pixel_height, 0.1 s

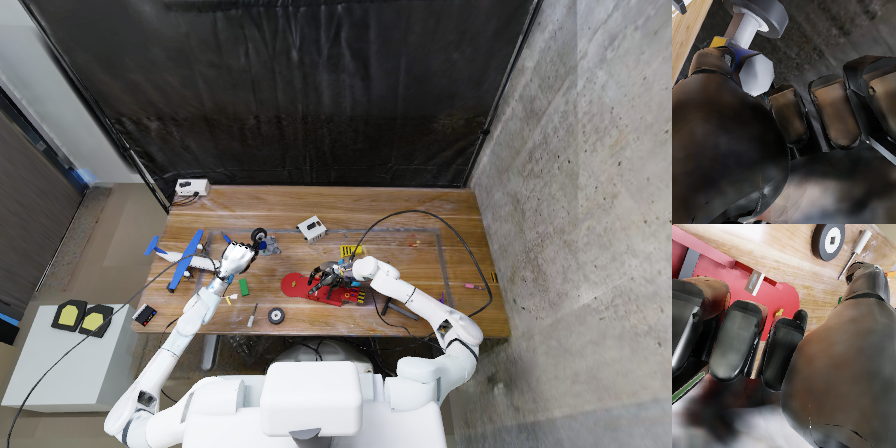R -68 1238 532, -65 55 -52, 10 -62 -78, 52, tips -32 -131 241, -30 -193 242, -7 -144 142, 13 -146 138, 32 -150 128. L -264 1122 641, 26 58 77, 21 -81 54, 30, tips -33 149 232, -35 190 233, -12 152 144, 5 158 133, 24 162 123. Camera 1373, 2 83 55, 100 -2 0

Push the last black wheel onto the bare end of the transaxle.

R304293127516491493503t500500500i500500500 L257247251500500500470t500500500m500500500
